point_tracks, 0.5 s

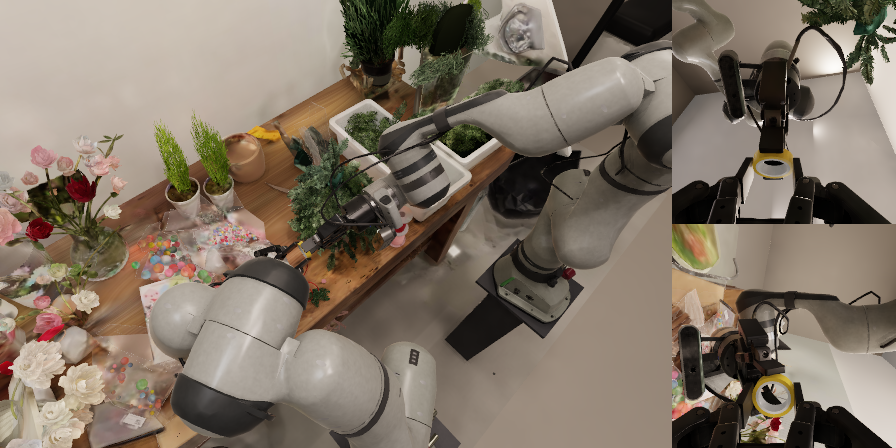R -62 54 790, -81 55 -20, 4 -29 -96, 41. L -80 66 789, 73 -62 -27, -58 -78 22, 40. Camera 1049, 0 -53 -85
0: (351.5, 219.0, 0.814)
1: (308.2, 251.7, 0.819)
2: (307.1, 245.4, 0.761)
10: (262.6, 285.1, 0.822)
11: (292.0, 242.9, 0.796)
12: (307.4, 264.9, 0.783)

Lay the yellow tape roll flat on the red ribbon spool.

0: (356.1, 216.9, 0.815)
1: (313.1, 248.2, 0.804)
2: (312.8, 246.3, 0.784)
10: (258.2, 288.2, 0.826)
11: (283.8, 241.1, 0.802)
12: (306.3, 273.9, 0.783)
